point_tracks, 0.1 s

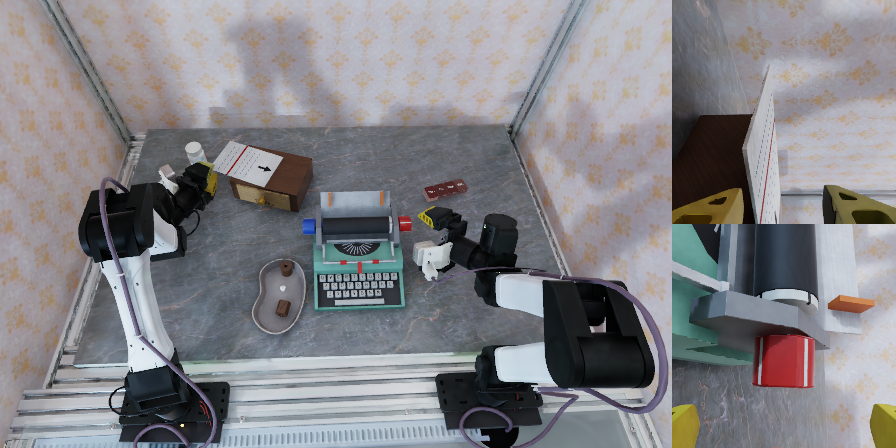R 190 17 896, -67 -37 65, -1 -87 -50, 74. L -314 -131 1016, 44 -73 53, 5 -57 -82, 30. Camera 866, 1 -56 -83
0: (469.7, 254.3, 0.818)
1: (420.0, 249.5, 0.919)
2: (424.0, 213.3, 0.872)
10: (180.6, 205.5, 0.953)
11: (209.0, 165.1, 0.996)
12: (213.1, 178.6, 1.037)

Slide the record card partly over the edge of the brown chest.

0: (469.7, 254.3, 0.818)
1: (419.9, 249.7, 0.920)
2: (424.0, 213.1, 0.872)
10: (184.2, 204.3, 0.969)
11: (211.2, 164.7, 1.015)
12: (215.3, 178.1, 1.055)
